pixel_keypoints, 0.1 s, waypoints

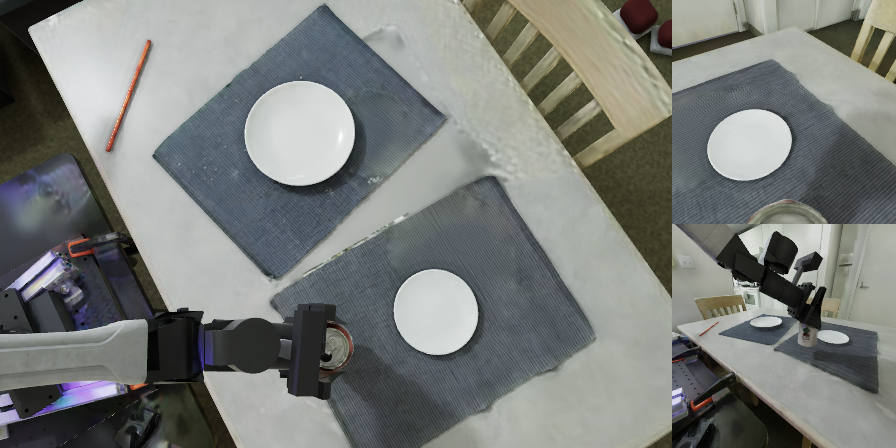R 3 176 699, 89 15 44, -7 98 -19, 62. Camera 836, -1 -20 -98

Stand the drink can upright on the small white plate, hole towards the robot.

R492638531563621534555697535
